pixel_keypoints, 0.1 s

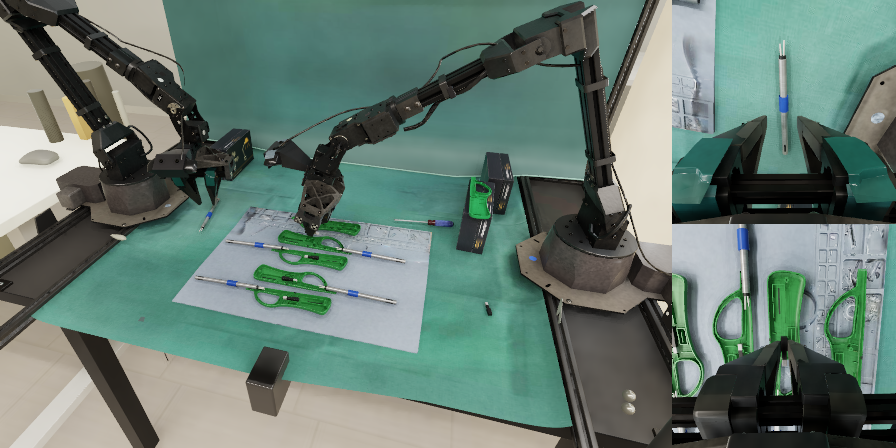R -50 7 781, -31 73 61, 26 -55 79, 5. L -288 -56 867, 2 82 57, -100 -1 5, 27. Camera 493, -1 -82 -57

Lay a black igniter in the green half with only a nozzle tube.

R493429497473505500476498494 L358389503358463503382464503
